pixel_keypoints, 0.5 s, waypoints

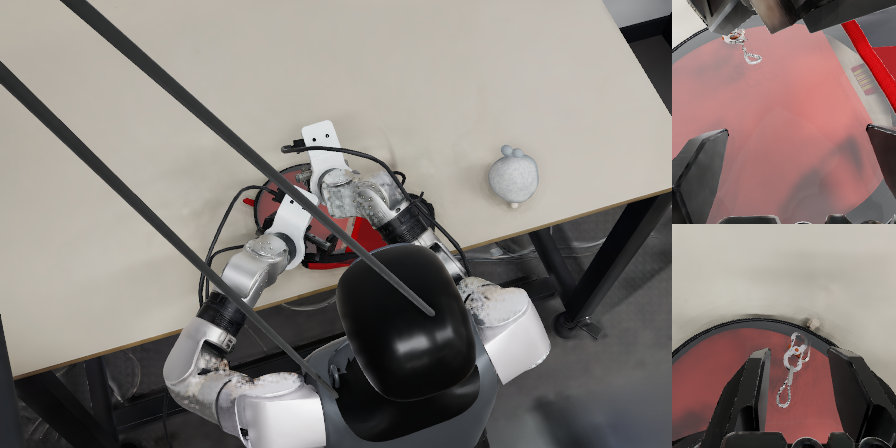R -30 -84 1314, -24 -29 93, 94 -30 15, 31. L -34 0 1300, 39 -30 87, 86 45 -23, 77. Camera 1187, 0 -46 -89

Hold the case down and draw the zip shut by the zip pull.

R497457518468434518494423517 L444545504506532505450490506
